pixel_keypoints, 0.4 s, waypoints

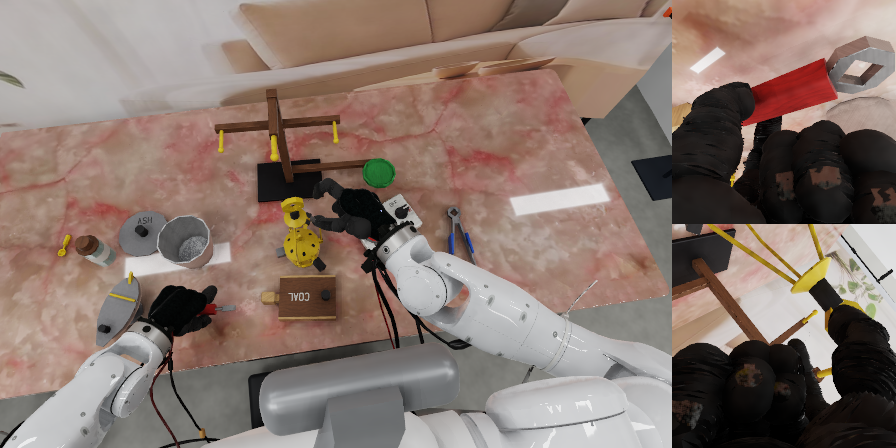R -35 -30 738, -98 3 18, -4 92 -38, 34, tips 8 -122 201, 6 -171 199, 8 -122 130, 21 -121 123, 31 -118 111. L -277 184 864, 50 31 81, -10 -91 41, 17, tips -2 126 187, -6 161 189, -1 122 125, 9 123 120, 18 125 100. Camera 914, 0 -41 -91

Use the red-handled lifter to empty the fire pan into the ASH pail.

R546472500482454501481498498i500500500l500500500 L326612491373618489374631497t500500500r500500500
